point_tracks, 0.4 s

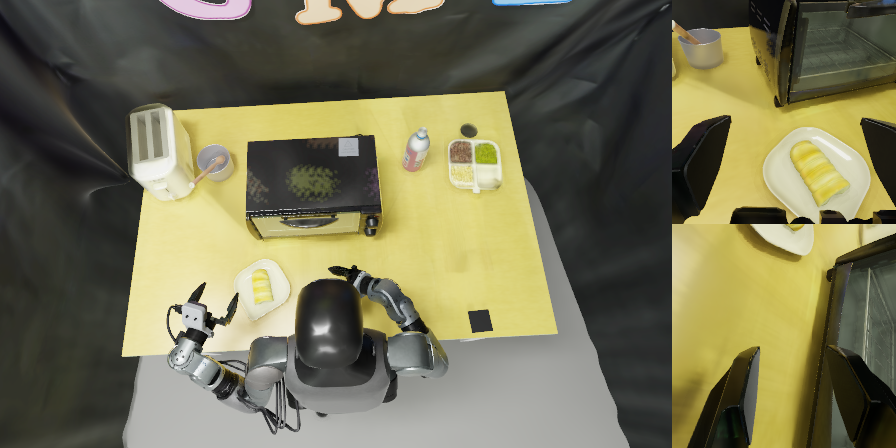R -5 140 1083, -76 -15 64, -26 -83 -49, 40. L -283 165 971, 31 -78 54, 95 27 -16, 82. Camera 1149, -1 -34 -94
0: (369.9, 286.4, 1.006)
1: (337.0, 283.8, 1.097)
2: (331.3, 266.9, 1.068)
10: (195.1, 337.7, 0.906)
11: (239.0, 298.0, 0.963)
12: (201.3, 285.5, 0.979)

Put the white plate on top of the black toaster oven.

0: (349.7, 287.9, 1.016)
1: (320.4, 288.2, 1.109)
2: (310.4, 278.5, 1.079)
